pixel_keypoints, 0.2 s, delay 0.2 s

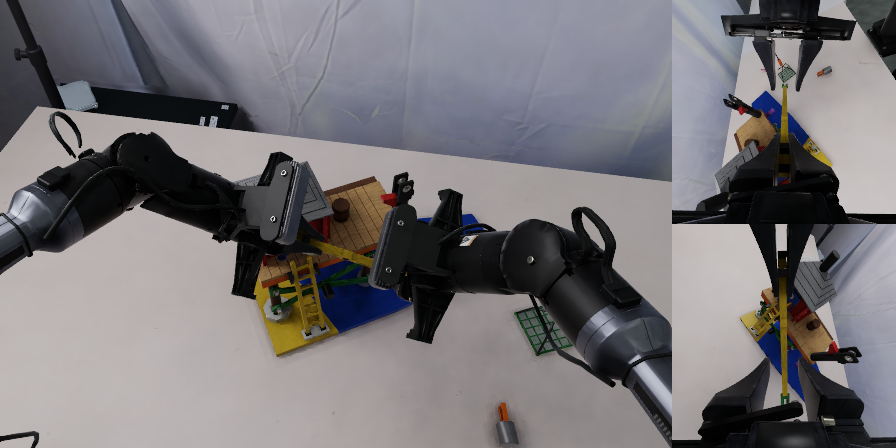R 73 48 610, -45 8 89, 25 -94 21, 36. L -30 22 609, 70 32 63, -23 95 -22, 9. Camera 734, 0 -61 -79

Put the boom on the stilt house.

R676533398590558428614485424 L402463504488519499489495499
